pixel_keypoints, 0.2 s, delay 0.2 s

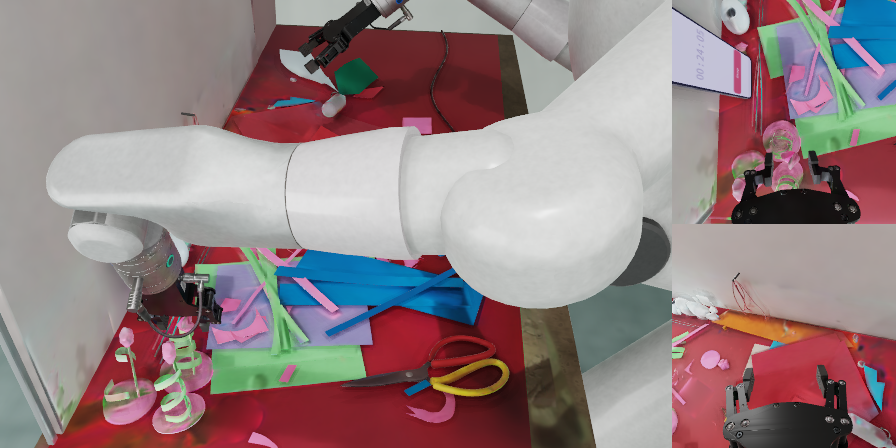R -42 -284 1212, -79 57 23, -17 -55 82, 71. L -171 105 802, 2 48 88, 100 3 -4, 40. Camera 661, 0 -81 -59

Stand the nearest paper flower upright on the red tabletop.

L325581516364647515337646513
